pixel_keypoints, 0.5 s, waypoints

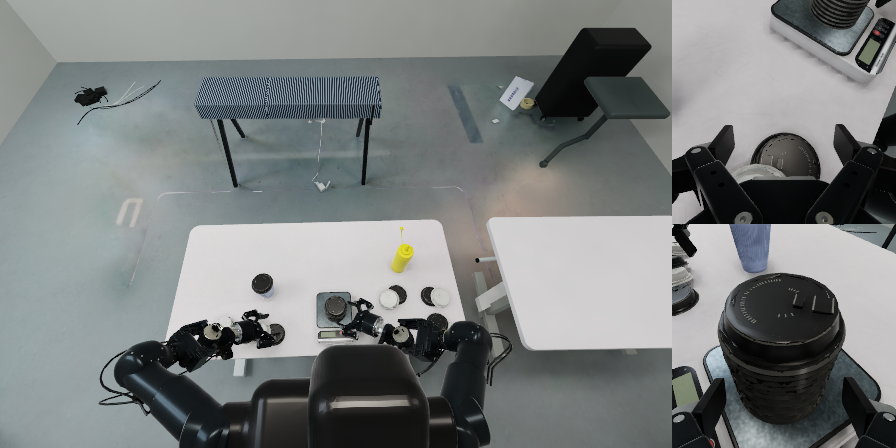R 26 342 1162, -76 -13 64, 49 -76 43, 87. L -235 382 1141, 63 8 77, 57 62 -53, 87. Camera 1252, 1 -49 -87

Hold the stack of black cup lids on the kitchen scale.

R526644517493648509507608513 L382660499417674499403640507
